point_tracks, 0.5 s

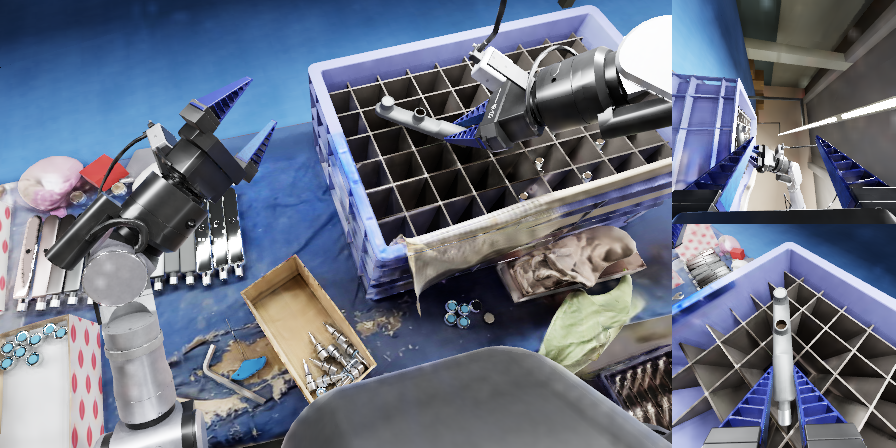R 197 -157 648, -64 4 77, 42 -82 39, 29. L -108 -165 533, 56 -80 19, -20 -36 -91, 90. Camera 744, 0 -43 -90
0: (524.5, 113.0, 0.555)
1: (448.0, 142.1, 0.638)
2: (456.7, 121.0, 0.657)
10: (204.1, 172.5, 0.511)
11: (241.4, 77.6, 0.483)
12: (272.4, 128.5, 0.583)

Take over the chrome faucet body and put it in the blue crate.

0: (522.6, 115.3, 0.563)
1: (449.9, 137.8, 0.652)
2: (453.4, 129.2, 0.660)
10: (204.2, 172.8, 0.512)
11: (241.7, 78.3, 0.486)
12: (272.3, 129.4, 0.586)
